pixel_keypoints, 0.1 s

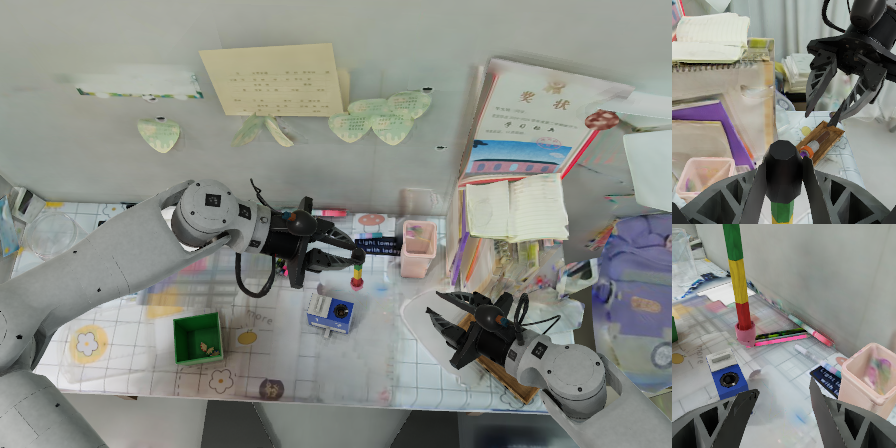R 170 134 1003, -66 -35 67, 66 -69 30, 36. L 33 50 958, 89 25 38, -7 91 -42, 23. Camera 1227, -1 -41 -91

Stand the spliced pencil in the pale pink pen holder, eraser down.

R661675505592643505614605506 L452519500519558503521534497
